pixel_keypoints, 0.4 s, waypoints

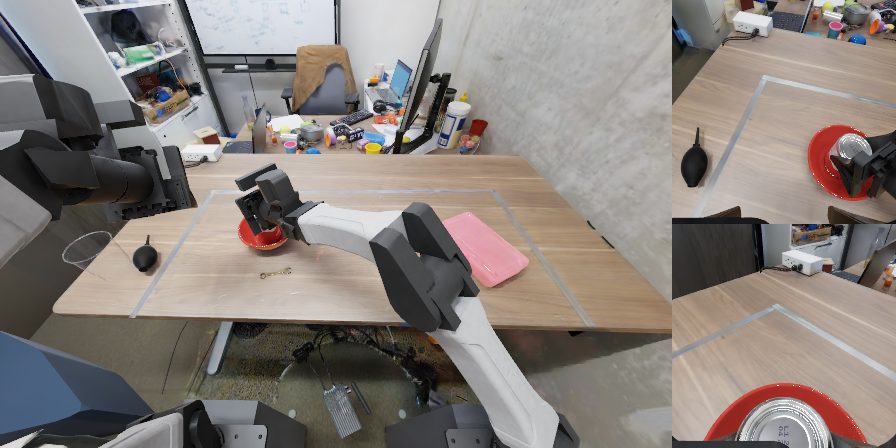R -206 -18 649, -66 -20 73, 70 -52 49, 64. L -305 -29 432, -18 -12 98, 97 -21 15, 74. Camera 541, -1 -69 -73

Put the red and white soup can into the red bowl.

R449506508421500522435487494 L292485501364470500310485501
